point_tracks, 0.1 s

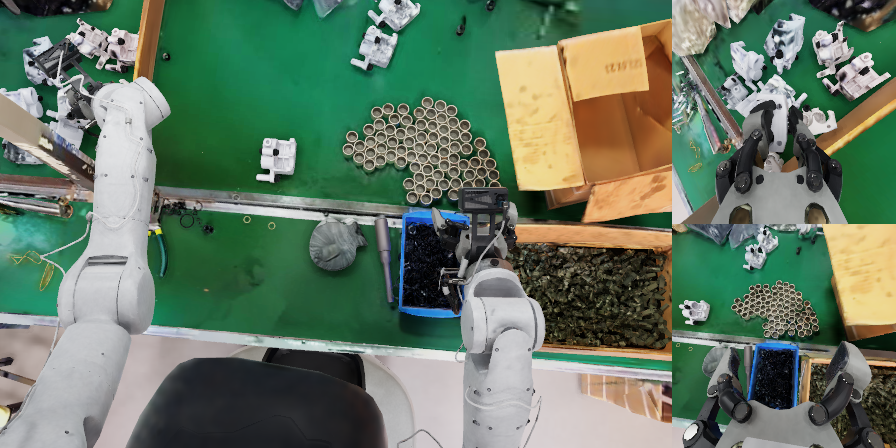R 229 -27 971, -1 -70 72, 100 -1 0, 120. L -489 -250 1114, -64 -28 72, 67 -66 34, 16. Camera 1173, 0 -18 -98
0: (484.1, 260.4, 0.885)
1: (429.1, 208.7, 0.971)
2: (511.4, 207.6, 0.971)
10: (107.0, 103.8, 1.027)
11: (93.3, 90.6, 1.120)
12: (78.1, 101.4, 1.108)

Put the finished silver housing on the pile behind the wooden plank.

10: (108.0, 104.7, 1.032)
11: (90.9, 93.8, 1.122)
12: (82.5, 99.7, 1.115)
